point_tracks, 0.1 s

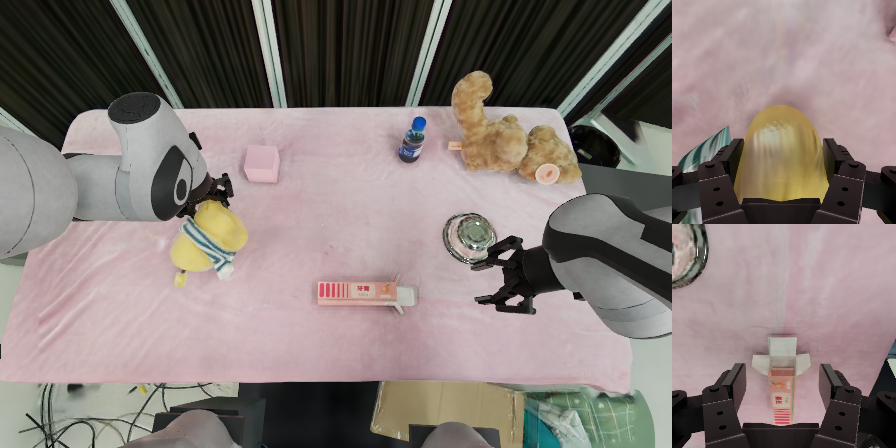R 276 111 686, -51 32 80, -2 93 -38, 52. L -277 -33 799, 0 39 92, 90 -40 17, 54. Camera 825, 1 -37 -93
0: (543.2, 269.1, 0.590)
1: (479.5, 264.5, 0.700)
2: (484.5, 301.9, 0.673)
10: (190.2, 181.8, 0.688)
11: (226.3, 202.3, 0.805)
12: (194.1, 215.5, 0.792)

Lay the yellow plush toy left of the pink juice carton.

0: (543.1, 269.1, 0.590)
1: (479.3, 264.4, 0.700)
2: (484.3, 301.9, 0.673)
10: (209.1, 199.2, 0.674)
11: (234.2, 220.3, 0.788)
12: (219.2, 226.8, 0.782)
